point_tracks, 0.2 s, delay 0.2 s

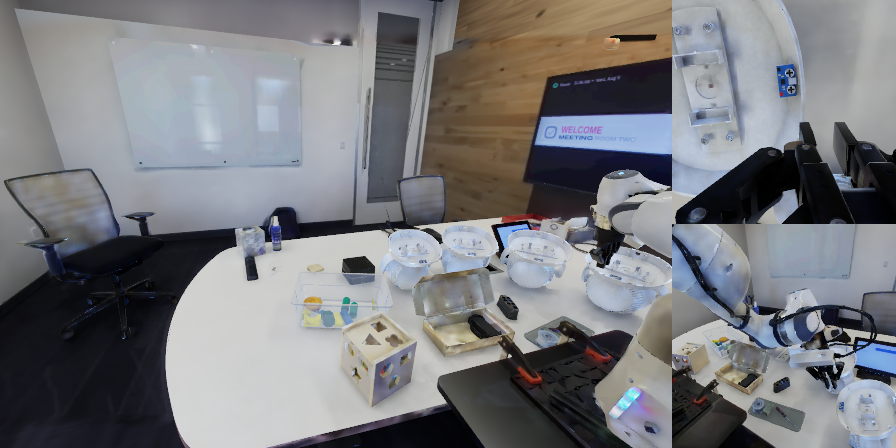R 947 138 958, 31 83 46, -88 44 -20, 21. Camera 655, 3 -94 -35
0: (608.7, 235.5, 0.903)
1: (607.4, 260.4, 0.962)
2: (599.6, 265.7, 0.954)

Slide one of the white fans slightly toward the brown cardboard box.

0: (607.6, 239.7, 0.914)
1: (606.4, 263.0, 0.976)
2: (597.5, 268.0, 0.972)
